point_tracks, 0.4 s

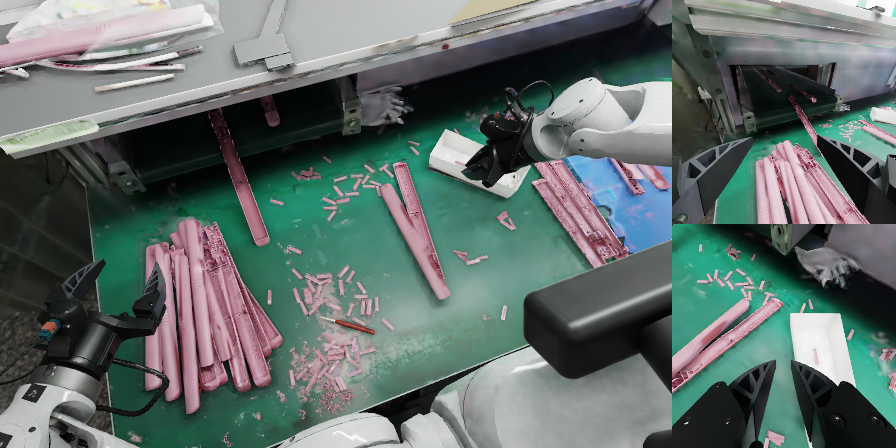R 272 -108 855, -43 16 89, 52 -76 39, 19. L -300 65 620, 8 -71 70, 100 6 -5, 90. Camera 796, 0 -46 -89
0: (521.9, 150.9, 0.748)
1: (468.8, 176.8, 0.847)
2: (476.6, 162.7, 0.862)
10: (87.7, 345.1, 0.536)
11: (164.9, 271.8, 0.617)
12: (90.7, 266.8, 0.622)

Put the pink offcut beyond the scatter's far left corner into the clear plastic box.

0: (461.0, 189.3, 0.723)
1: (414.0, 209.9, 0.823)
2: (424.2, 195.4, 0.838)
